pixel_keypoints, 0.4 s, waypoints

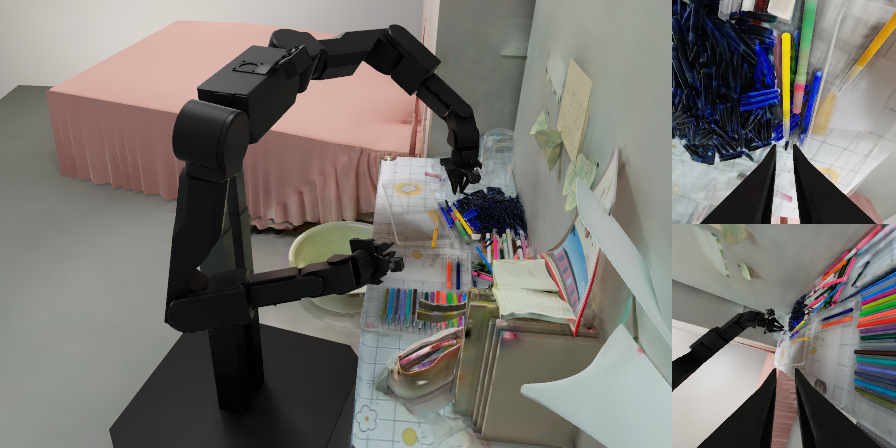R 122 56 1515, 68 -30 67, 20 95 22, 19. L 345 -96 1894, 0 84 55, -97 14 -20, 17. Base. Camera 1067, 0 -83 -56

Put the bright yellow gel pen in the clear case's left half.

R519564500552527501555547499 L622398510614455510623452510
